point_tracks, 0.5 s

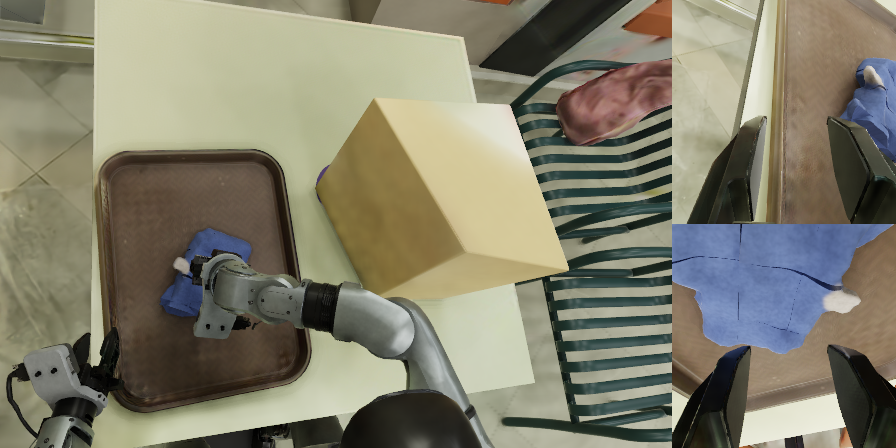R -190 63 784, -41 -8 91, -89 -21 -41, 41. L -333 160 721, -6 -67 74, 98 -19 -9, 35. Camera 870, 35 -28 -89
0: (229.3, 279.1, 0.675)
1: (231.9, 268.7, 0.797)
2: (192.5, 261.6, 0.772)
10: (73.1, 417.9, 0.632)
11: (118.5, 333.9, 0.718)
12: (82.5, 340.5, 0.723)

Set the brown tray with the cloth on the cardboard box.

0: (232.9, 277.3, 0.666)
1: (233.4, 266.8, 0.788)
2: (192.9, 260.1, 0.761)
10: (72.9, 418.0, 0.632)
11: (118.2, 334.1, 0.718)
12: (82.6, 340.5, 0.723)
